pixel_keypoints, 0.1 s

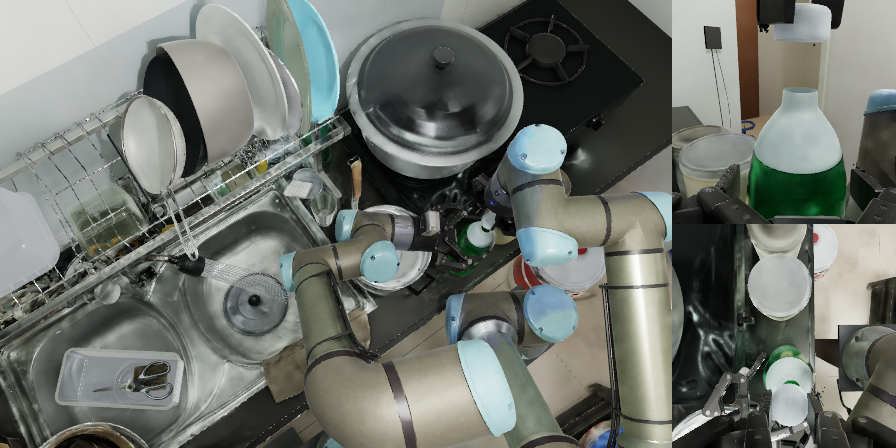R 309 -10 1034, 7 31 95, 56 78 -30, 31. L 318 35 1147, 97 9 23, 0 93 -36, 88. Camera 1264, 0 -36 -93

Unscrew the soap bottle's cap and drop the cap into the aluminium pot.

R668460500651486496657498504 L590516497642557499636489499
